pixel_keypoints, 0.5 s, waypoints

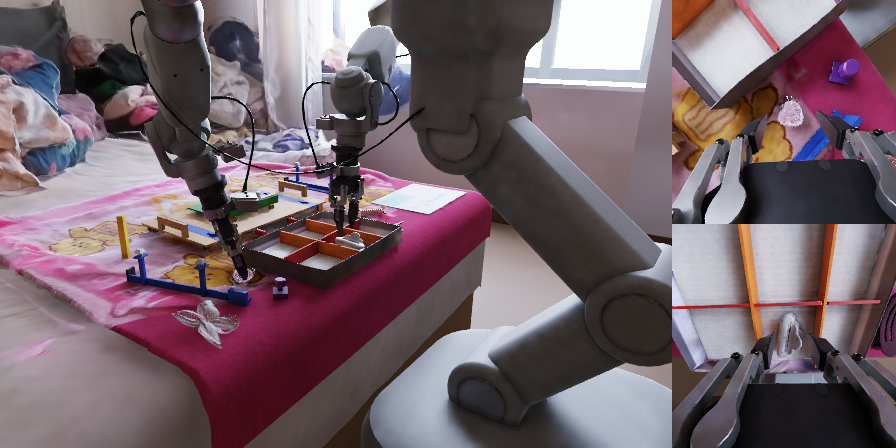R 23 6 1207, 0 94 33, 58 -27 77, 46. L -189 89 1056, 24 88 41, 36 31 -88, 66. Camera 466, 0 -94 -33

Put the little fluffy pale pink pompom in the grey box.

R511409492501494490518481495 L387502507411595505402567509
